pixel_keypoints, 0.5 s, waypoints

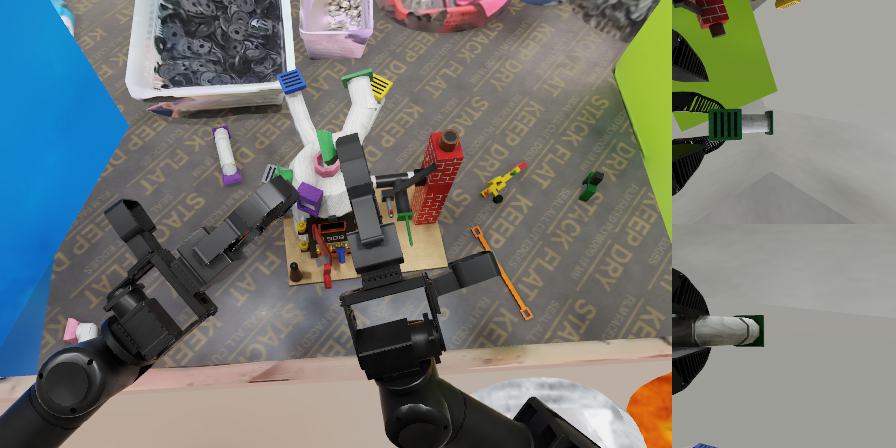R 16 -88 584, -25 -97 5, 12 2 99, 26. L -59 -41 603, 75 -66 -4, -6 -1 -100, 53. Camera 873, 0 -42 -91

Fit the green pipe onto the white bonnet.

R532546517508395538510399493 L380552497446445492457454500
